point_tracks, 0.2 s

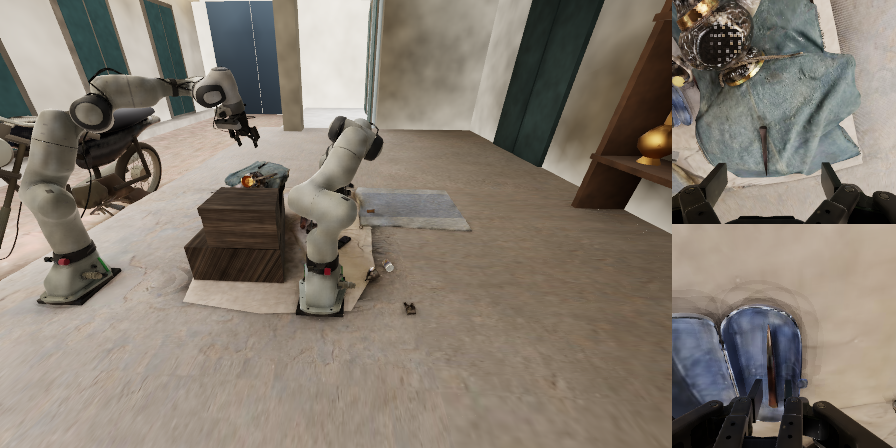R -2 -30 1532, -8 100 1, 98 8 -15, 24. L -434 -384 1362, 9 69 72, -95 -15 27, 88. Camera 745, 0 -87 -49
0: (337.4, 197.1, 1.530)
1: (331.8, 218.3, 1.535)
2: (339.6, 218.9, 1.529)
10: (240.3, 123.6, 1.276)
11: (239.3, 145.8, 1.376)
12: (258.1, 147.5, 1.347)

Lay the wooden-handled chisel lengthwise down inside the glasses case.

0: (337.6, 196.4, 1.528)
1: (331.9, 217.5, 1.533)
2: (339.7, 218.2, 1.527)
10: (240.4, 123.6, 1.276)
11: (239.3, 145.8, 1.376)
12: (258.1, 147.5, 1.347)
